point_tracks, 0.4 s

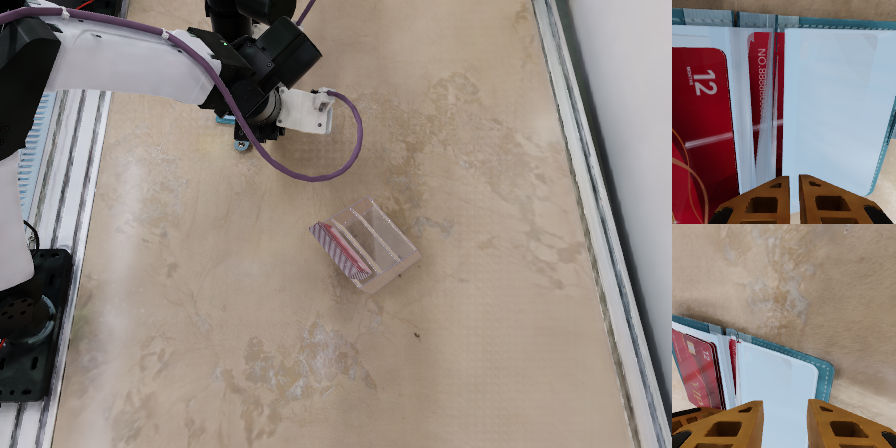R -99 -169 881, 4 -9 100, -9 99 9, 19. L -153 -217 921, -3 63 78, -7 77 -63, 0. Camera 753, 1 -44 -90
0: (255.5, 101.8, 0.762)
1: (270.8, 97.9, 0.879)
2: (268.6, 124.2, 0.883)
10: (230.5, 16.2, 0.828)
11: (237.5, 89.4, 0.915)
12: (239.8, 81.4, 0.928)

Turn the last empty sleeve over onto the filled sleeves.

0: (256.1, 103.7, 0.766)
1: (270.6, 100.3, 0.883)
2: (268.2, 126.6, 0.887)
10: (230.0, 13.8, 0.834)
11: (237.3, 87.4, 0.920)
12: (239.7, 79.7, 0.933)
